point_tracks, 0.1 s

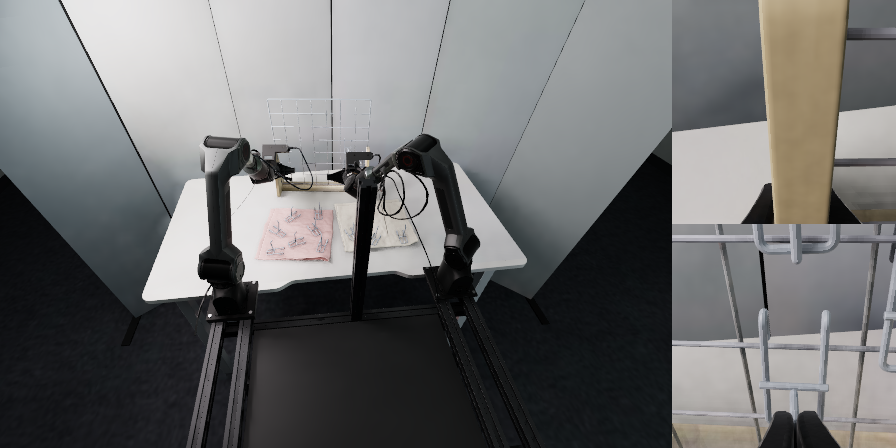R 45 -196 1141, -8 -38 92, 100 -3 7, 2. L -230 -214 1179, 2 -25 97, 100 0 -2, 11. Camera 780, 0 -72 -70
0: (352.1, 179.5, 1.031)
1: (345.0, 171.5, 1.141)
2: (350.9, 171.4, 1.142)
10: (269.2, 171.3, 1.063)
11: (280.4, 168.6, 1.179)
12: (272.4, 168.6, 1.179)

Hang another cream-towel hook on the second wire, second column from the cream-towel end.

0: (352.0, 180.0, 1.041)
1: (346.0, 171.9, 1.151)
2: (351.2, 171.8, 1.152)
10: (269.7, 171.6, 1.064)
11: (279.5, 168.9, 1.179)
12: (274.4, 168.9, 1.180)
